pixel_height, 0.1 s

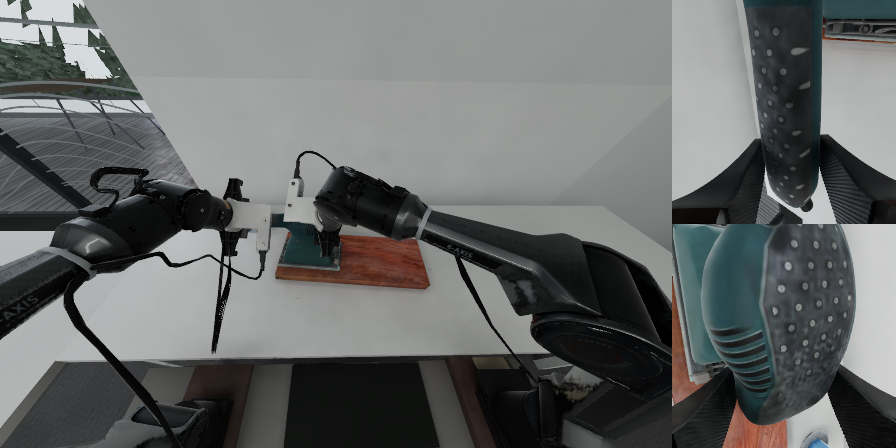R -16 346 320, -11 84 53, 6 -52 85, 64. L -221 338 326, -5 77 63, -1 63 -78, 37. Camera 526, 1 73 68, 100 -2 0

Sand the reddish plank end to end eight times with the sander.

R339223180502503493460 L256218189503502494463
